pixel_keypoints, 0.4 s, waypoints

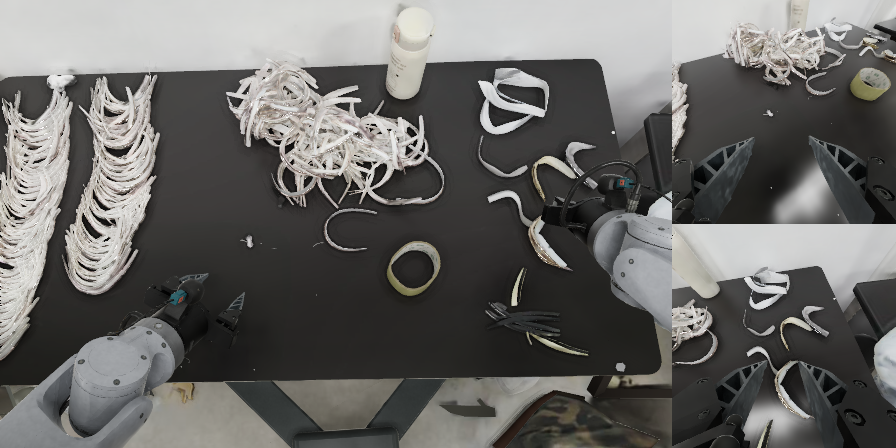R 370 -31 861, 2 -31 95, 99 14 3, 36. L -175 102 832, 32 -35 88, 89 43 -15, 64. Camera 925, 0 -33 -94

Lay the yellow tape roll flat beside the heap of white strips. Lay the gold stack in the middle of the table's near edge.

R747479527704449526734460524 L399643498458607502416572501
